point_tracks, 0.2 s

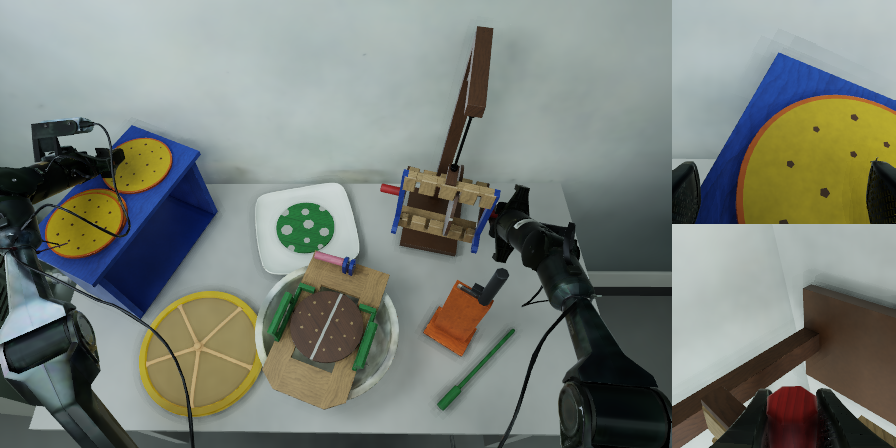R 317 -20 885, -2 -29 96, -21 94 28, 17. L -456 -131 874, 16 -40 90, 98 -3 -19, 70. Camera 944, -2 -51 -86
0: (522.9, 232.2, 0.770)
1: (500.5, 204.7, 0.880)
2: (494.7, 222.6, 0.890)
10: (55.9, 174.8, 0.765)
11: (121.2, 155.0, 0.866)
12: (80.2, 157.7, 0.882)

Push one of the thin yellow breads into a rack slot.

0: (522.9, 232.2, 0.770)
1: (499.1, 208.9, 0.882)
2: (495.9, 218.5, 0.888)
10: (69.8, 172.6, 0.777)
11: (129.3, 155.6, 0.884)
12: (87.4, 162.4, 0.895)
